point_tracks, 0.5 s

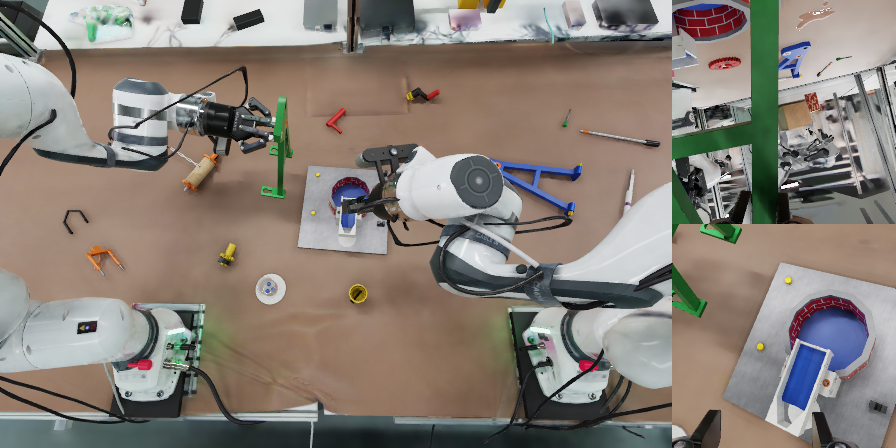R 56 -40 743, -36 3 93, 92 -18 36, 58. L -128 -219 782, 98 16 8, 15 -98 11, 16. Camera 930, -3 -33 -94
0: (388.3, 201.0, 0.631)
1: (345.3, 208.9, 0.729)
2: (376.4, 203.1, 0.757)
10: (230.0, 121.6, 0.772)
11: (282.7, 123.6, 0.784)
12: (280.2, 138.1, 0.780)

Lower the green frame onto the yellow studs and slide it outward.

0: (388.4, 201.0, 0.631)
1: (345.3, 208.9, 0.729)
2: (376.6, 203.1, 0.757)
10: (261.8, 136.1, 0.793)
11: (312.2, 137.0, 0.793)
12: (311.2, 145.0, 0.790)
